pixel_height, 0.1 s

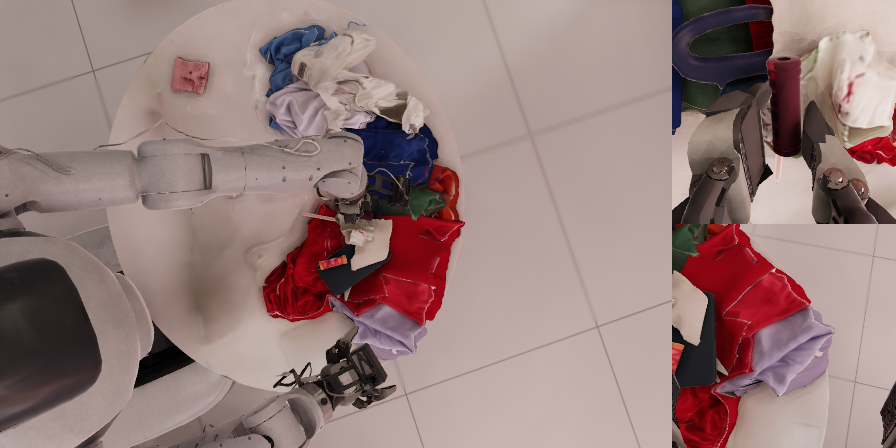R 75 1256 -149, 71 56 44, 52 2 -86, 121. L 46 1459 132, 14 95 -29, -11 -28 -95, 16. Camera 1575, 0 100 8, 100 0 0

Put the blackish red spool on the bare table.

L356215115500500500484
